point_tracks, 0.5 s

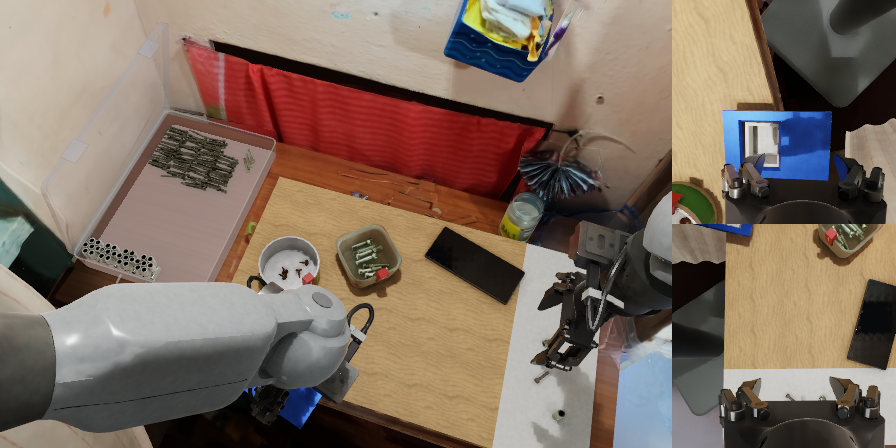R 270 147 741, -16 46 87, 29 -82 49, 79. L -73 237 807, -10 44 89, -54 73 -42, 79. Camera 896, 0 -51 -86
0: (589.5, 304.3, 0.636)
1: (534.4, 369.7, 0.716)
2: (543.1, 301.2, 0.765)
10: (287.2, 369.6, 0.700)
11: (265.5, 416.8, 0.786)
12: (304.7, 358.8, 0.828)

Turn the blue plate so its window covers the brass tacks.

0: (589.4, 304.2, 0.636)
1: (534.3, 370.0, 0.716)
2: (543.0, 300.8, 0.765)
10: (287.6, 371.8, 0.710)
11: (265.8, 418.3, 0.796)
12: (304.9, 360.4, 0.838)
